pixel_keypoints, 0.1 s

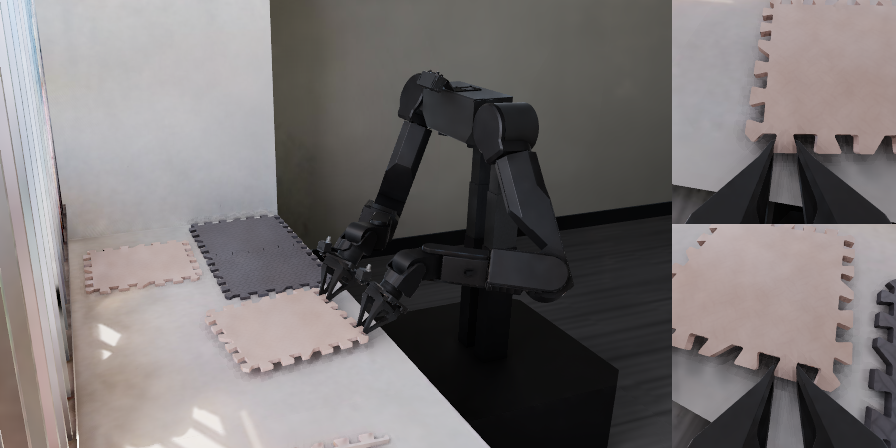R -23 172 1770, -51 84 -19, -67 -25 70, 24. L 64 229 1616, -60 79 -6, -48 -30 83, 25. Base. Camera 801, 0 -94 -34

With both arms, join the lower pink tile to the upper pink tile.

R514539498492601502487598492 L560584498525645491529650503 B500500500
